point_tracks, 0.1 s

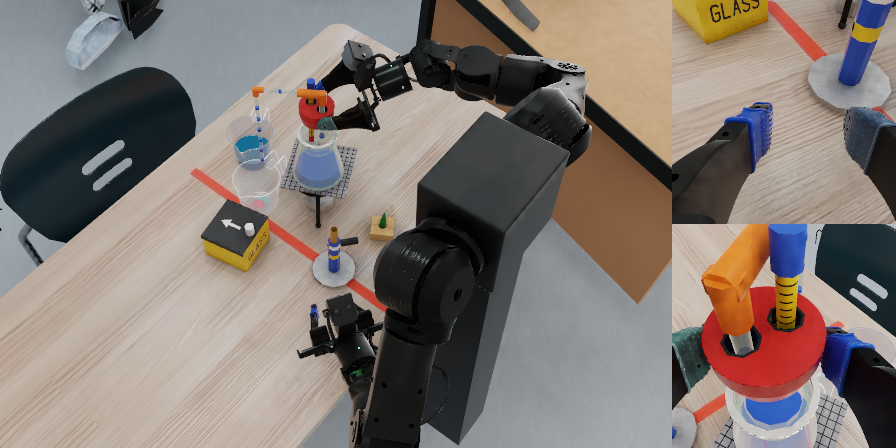R -29 -197 1263, -91 37 16, -24 -81 54, 62. L -14 143 1286, -34 -55 76, 93 -31 20, 41. Camera 1206, 1 -56 -83
0: (383.7, 81.2, 1.243)
1: (324.7, 127.1, 1.241)
2: (314.1, 92.5, 1.285)
10: (352.8, 352.8, 1.195)
11: (344.4, 300.0, 1.292)
12: (311.7, 311.5, 1.280)

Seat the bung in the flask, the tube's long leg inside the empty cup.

0: (383.3, 79.2, 1.239)
1: (320.6, 115.1, 1.245)
2: (315.4, 97.5, 1.267)
10: (352.5, 356.0, 1.191)
11: (342.8, 303.6, 1.289)
12: (310.2, 315.5, 1.276)
